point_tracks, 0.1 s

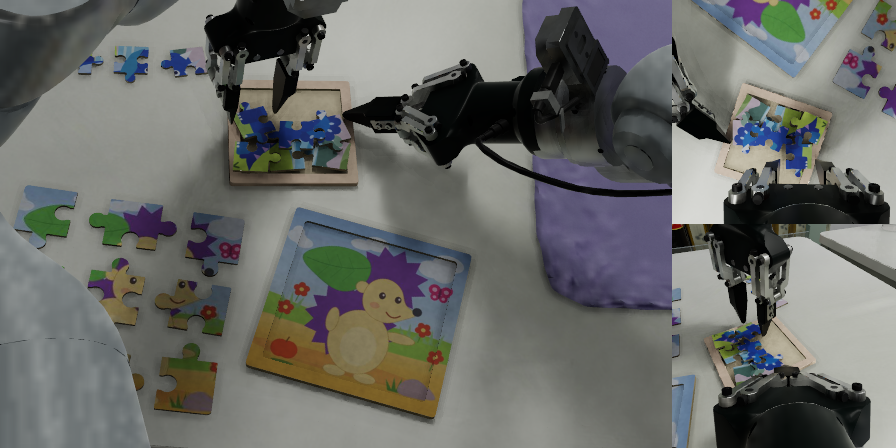R 13 -93 1048, -81 -4 59, 41 -75 52, 0. L -70 -97 1032, -15 54 83, -91 26 -33, 39. Camera 851, 11 -52 -85
0: (473.7, 113.2, 0.978)
1: (346.9, 123.8, 1.043)
2: (356.3, 107.4, 1.054)
10: (268.1, 12.7, 0.932)
11: (220.5, 117.1, 1.022)
12: (285.6, 101.3, 1.042)

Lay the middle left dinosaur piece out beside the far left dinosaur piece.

0: (475.1, 114.1, 0.979)
1: (348.7, 125.2, 1.045)
2: (358.1, 108.8, 1.055)
10: (266.6, 15.9, 0.936)
11: (219.3, 119.1, 1.026)
12: (283.3, 103.8, 1.046)
